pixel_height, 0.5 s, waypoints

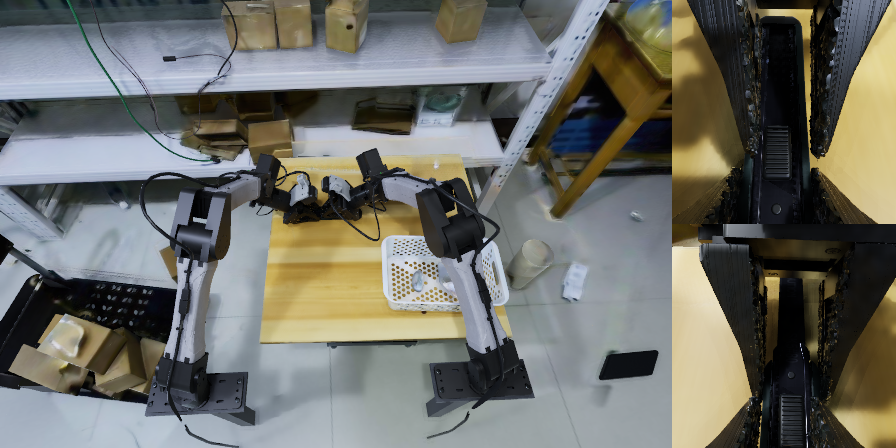R -42 845 604, -83 55 -2, -1 1 100, 26. L -70 861 607, 83 55 0, 0 -1 -100, 34. Camera 876, -1 83 55, 100 2 0

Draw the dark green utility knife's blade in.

R327212023501501498477 L317214012499500502466
